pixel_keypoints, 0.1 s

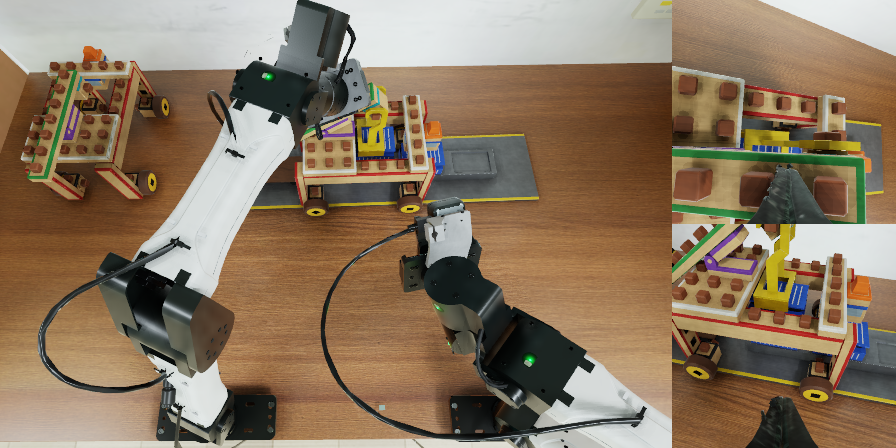R 122 1 590, -19 -68 71, 98 -20 6, 0. L 23 -205 640, 37 -29 88, 87 -22 -43, 0. Camera 785, -1 -36 -93

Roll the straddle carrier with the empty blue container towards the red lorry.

R614599500576503500589499500 L470307502508303502497310502
